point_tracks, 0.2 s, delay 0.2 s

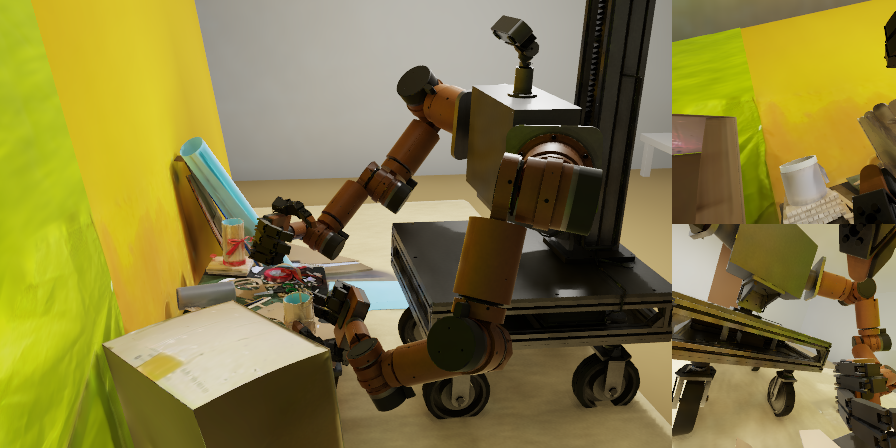R -85 24 1895, 88 6 -48, 40 -64 65, 96, tips -93 -63 158, -136 -164 153, -112 -184 148, -37 -90 42, -19 -109 36. L -91 224 1774, -99 -13 1, 10 -70 70, 53, tips -91 68 153, -119 141 145, -89 154 143, -37 91 42, -19 109 34. Camera 911, 0 -94 -34
0: (266.0, 230.2, 1.952)
1: (294.0, 247.9, 1.857)
2: (312.9, 219.2, 1.932)
3: (-0.093, -0.063, 0.158)
4: (-0.136, -0.164, 0.153)
5: (-0.112, -0.184, 0.148)
6: (-0.037, -0.090, 0.042)
7: (-0.019, -0.109, 0.036)
10: (347.5, 320.8, 1.773)
11: (301.3, 303.1, 1.799)
12: (297.4, 326.4, 1.748)
13: (-0.091, 0.068, 0.153)
14: (-0.119, 0.141, 0.145)
15: (-0.089, 0.154, 0.143)
16: (-0.037, 0.091, 0.042)
17: (-0.019, 0.109, 0.034)

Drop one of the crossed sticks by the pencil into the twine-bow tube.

0: (266.0, 230.2, 1.952)
1: (294.1, 247.8, 1.857)
2: (312.9, 219.3, 1.932)
3: (-0.093, -0.063, 0.157)
4: (-0.137, -0.164, 0.153)
5: (-0.112, -0.184, 0.149)
6: (-0.038, -0.091, 0.042)
7: (-0.019, -0.109, 0.035)
10: (347.5, 320.9, 1.773)
11: (302.8, 294.1, 1.820)
12: (295.8, 336.2, 1.728)
13: (-0.094, 0.060, 0.160)
14: (-0.148, 0.177, 0.146)
15: (-0.124, 0.199, 0.142)
16: (-0.037, 0.091, 0.043)
17: (-0.019, 0.110, 0.034)
